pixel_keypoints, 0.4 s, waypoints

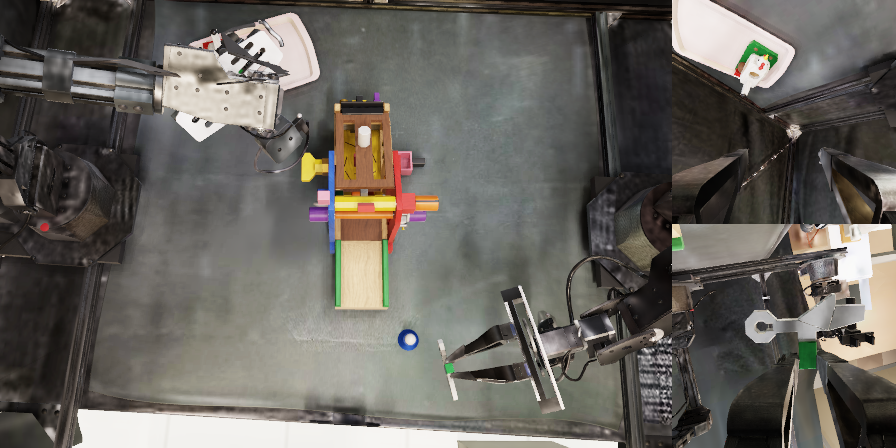R 154 181 667, -91 33 27, 21 90 -39, 10. L -178 -206 718, -46 -34 82, -67 74 -7, 62. Camera 863, 0 -25 -97

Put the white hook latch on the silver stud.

R703629532606645526609668533 L391261497348300504381220498
